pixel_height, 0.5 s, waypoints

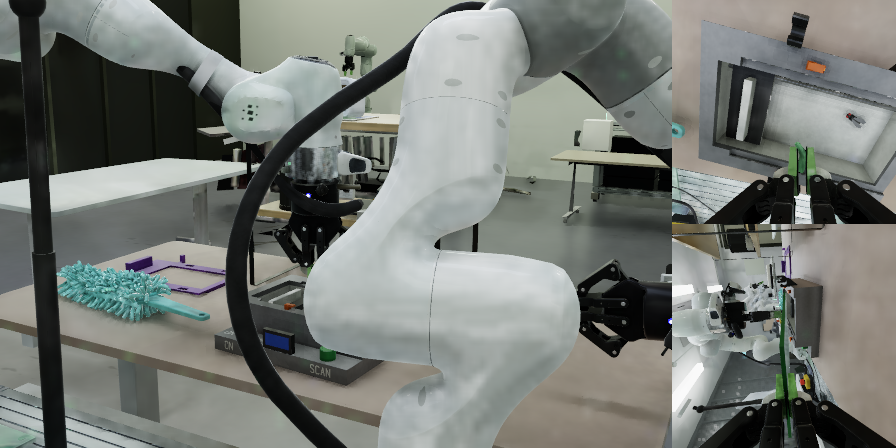R 300 330 968, -88 10 47, 9 100 -4, 5. L -31 350 1138, 0 100 1, 97 0 -26, 10. Camera 458, 0 22 98, 100 0 0

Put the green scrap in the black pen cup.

R556305128500500500495 L316278114499500501490
